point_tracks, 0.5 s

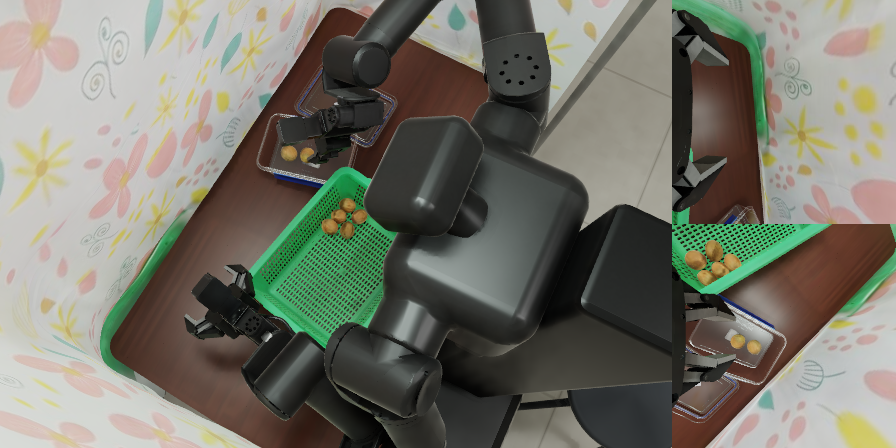R -51 -163 1321, -41 17 90, -25 -97 7, 45. L -245 126 1192, -64 -29 71, 60 -77 22, 107. Camera 1382, 0 -28 -96
0: (335.2, 128.2, 1.213)
1: (315.5, 160.6, 1.318)
2: (307.9, 130.7, 1.323)
10: (239.7, 316.2, 1.106)
11: (227.0, 264.6, 1.206)
12: (183.7, 318.2, 1.177)

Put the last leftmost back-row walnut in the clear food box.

0: (347.9, 170.6, 1.196)
1: (328.6, 196.5, 1.306)
2: (318.1, 166.4, 1.304)
